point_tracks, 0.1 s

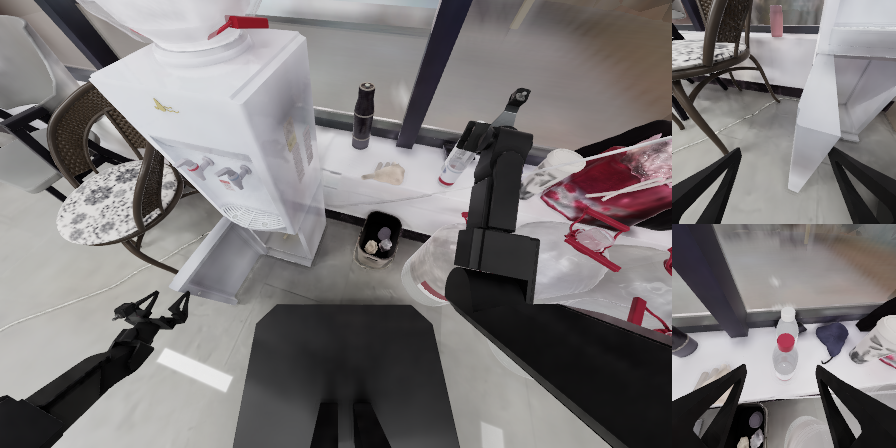R 411 -240 531, 35 -45 82, 92 35 -20, 80. L -523 225 595, 2 -66 75, 100 0 -3, 99. Base. Camera 979, 0 -50 -87
0: (496.8, 142.8, 0.432)
1: (463.1, 134.6, 0.541)
2: (500.9, 143.6, 0.521)
10: (140.5, 337.1, 0.505)
11: (189.3, 295.2, 0.594)
12: (152.6, 294.8, 0.597)
base: (0.000, 0.000, 0.000)

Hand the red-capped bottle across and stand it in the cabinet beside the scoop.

0: (495.4, 143.0, 0.439)
1: (462.3, 135.3, 0.548)
2: (499.7, 144.2, 0.528)
10: (135.2, 345.8, 0.495)
11: (185.8, 301.9, 0.584)
12: (148.3, 301.4, 0.587)
